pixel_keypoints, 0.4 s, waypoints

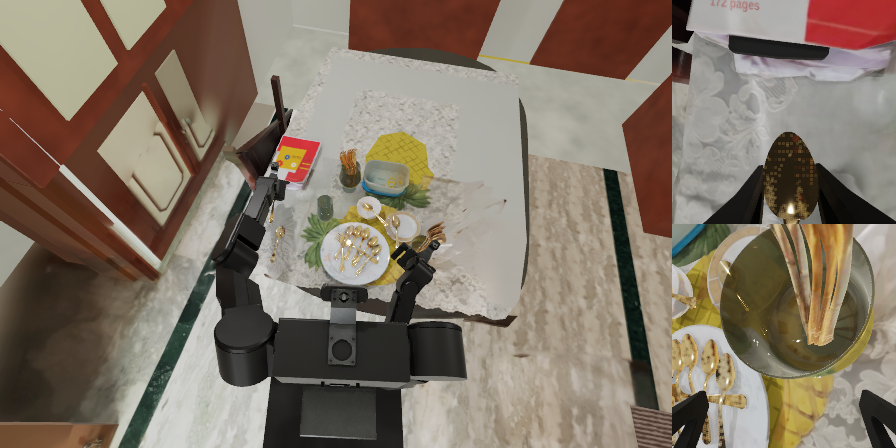R 258 123 1230, 4 -13 99, 75 66 5, 99. L -240 -119 1421, 2 11 99, 99 11 -3, 33. Camera 1248, 1 -49 -87

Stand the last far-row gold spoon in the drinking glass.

L449448440461440440456439441
